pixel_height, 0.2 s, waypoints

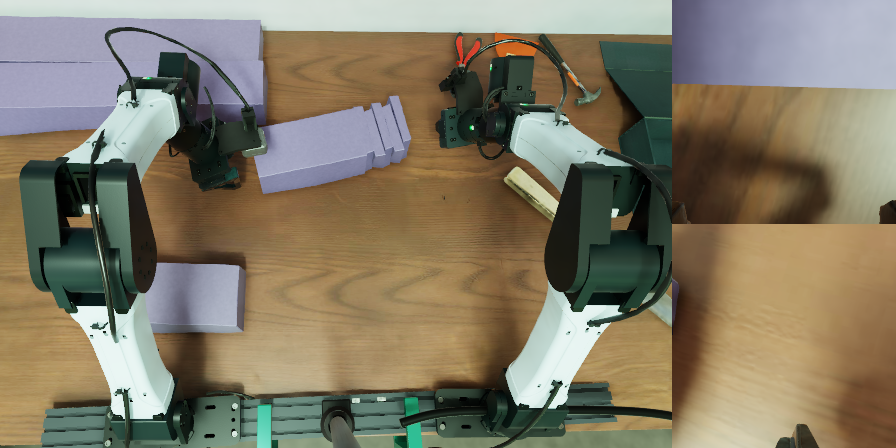R 227 740 449, -36 82 44, 92 24 31, 0. L -165 747 356, 29 95 7, 27 -1 -96, 61. Camera 785, 3 95 32, 100 -4 0

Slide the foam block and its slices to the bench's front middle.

R431130040501505510501 L231168038500500500501
